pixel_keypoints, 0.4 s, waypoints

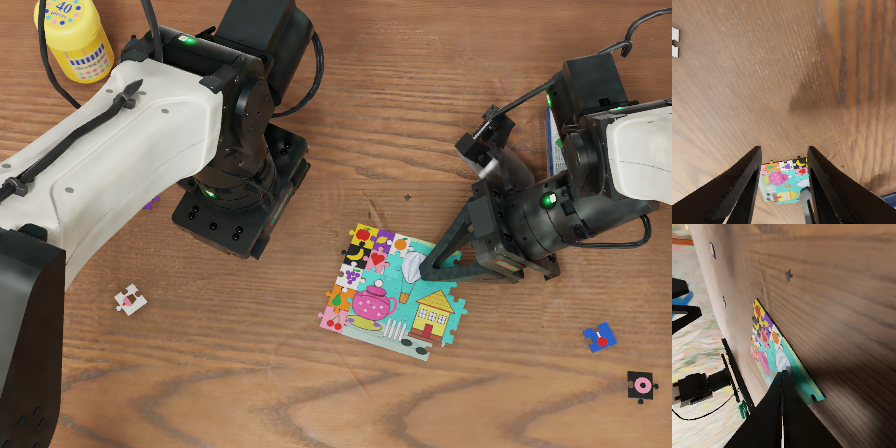R 85 36 894, -78 38 50, 61 25 76, 0. L -64 -4 864, 9 33 94, 46 -85 26, 39. Camera 850, -5 -40 -92

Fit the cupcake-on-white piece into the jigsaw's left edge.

R725506514604588523619596521 L252483507321524504261597508
